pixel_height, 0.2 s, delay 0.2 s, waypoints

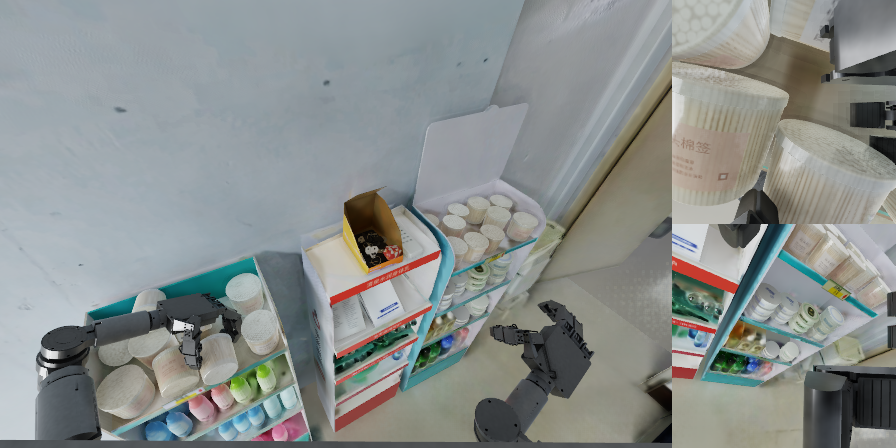R 457 669 365, -16 67 72, -98 -5 -17, 124, tips -60 -28 152, -103 -169 146, -78 -190 142, -6 -90 64. L -318 718 343, 4 83 -56, 25 54 81, 86, tips -58 62 141, -82 170 130, -46 169 130, -11 105 32. Base. Camera 778, 0 66 75, 100 0 0

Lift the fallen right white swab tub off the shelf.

R522330109i500500500m500500500 L208347066500500500476t501515491i494510499m507484497
